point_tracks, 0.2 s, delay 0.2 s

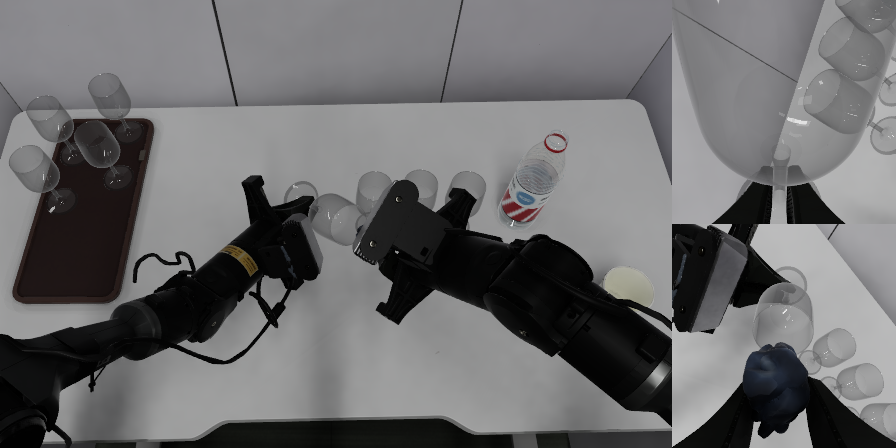R 57 20 622, -42 -13 90, 55 -82 14, 27. L -40 -22 778, 54 -53 65, 29 84 45, 7. Camera 866, 0 -47 -88
0: (456.4, 263.7, 0.515)
1: (376.9, 260.3, 0.619)
2: (400.4, 224.2, 0.626)
10: (249.2, 258.2, 0.700)
11: (309.4, 215.8, 0.784)
12: (303.2, 198.7, 0.772)

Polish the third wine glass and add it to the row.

0: (451.4, 260.3, 0.518)
1: (379.7, 246.9, 0.624)
2: (389.6, 231.6, 0.627)
10: (249.5, 257.8, 0.700)
11: (308.9, 212.5, 0.781)
12: (304.3, 199.8, 0.772)
